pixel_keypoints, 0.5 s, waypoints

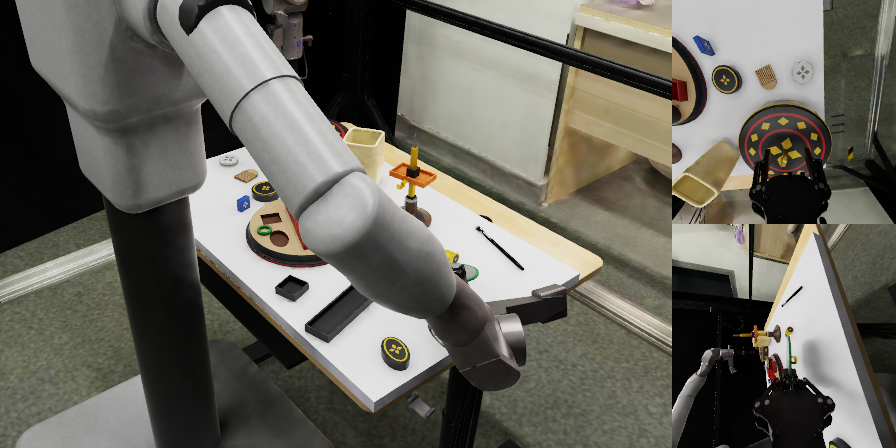R 186 94 1146, -3 -24 97, 8 97 24, 4. L -107 -247 1611, -3 86 50, -52 -44 73, 61. Camera 783, 0 -83 -55

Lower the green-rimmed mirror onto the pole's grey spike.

R642533530605506524610519524 L419263496404339481438347495
